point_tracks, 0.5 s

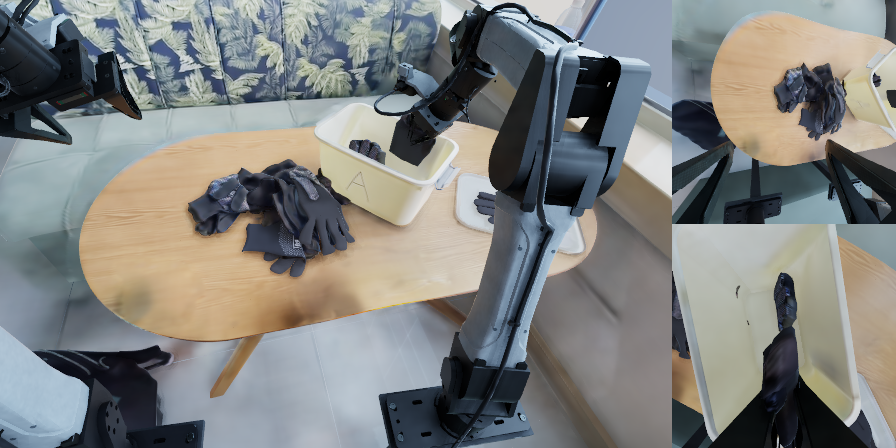R 158 -175 681, -35 37 86, 69 -52 51, 10. L -318 -136 449, 9 31 95, 94 -33 1, 97. Camera 544, 8 -67 -74
0: (452.6, 95.8, 0.578)
1: (410.0, 140.3, 0.674)
2: (418.5, 134.6, 0.689)
10: (5.1, 50.9, 0.336)
11: (139.2, 107.8, 0.450)
12: (55.4, 136.5, 0.449)

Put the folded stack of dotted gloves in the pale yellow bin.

0: (429.8, 126.9, 0.634)
1: (399.5, 169.5, 0.727)
2: (403.9, 165.0, 0.738)
10: (3.8, 48.6, 0.333)
11: (139.1, 105.5, 0.448)
12: (54.8, 134.4, 0.447)
